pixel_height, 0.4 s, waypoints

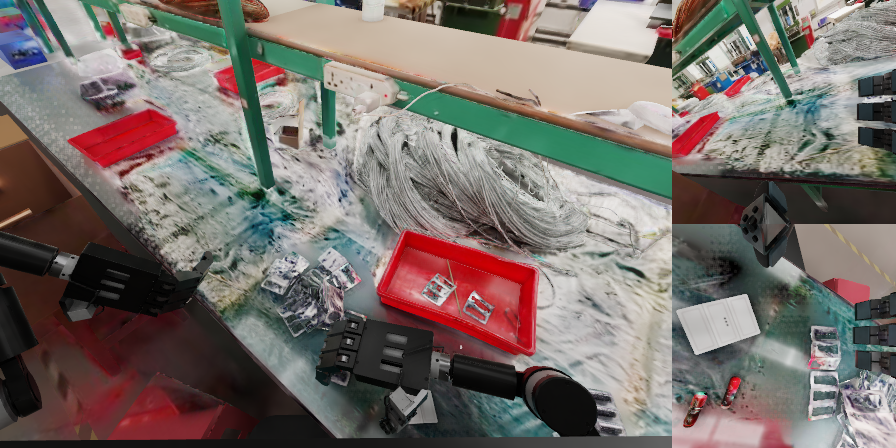R 57 680 188, 11 99 -11, 55 -16 -82, 112, tips -112 -42 144, -158 -169 131, -132 -190 131, -106 -210 123. L -424 570 422, -31 35 89, 95 5 31, 114, tips -111 41 144, -161 174 130, -136 197 129, -109 215 122. Base. Camera 768, -1 72 70, 100 1 0

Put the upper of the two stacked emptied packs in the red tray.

R376402086497510499499t500499500i501501501r501501501 L147268197500500501500t500500500i500500500m501499501 B500500499
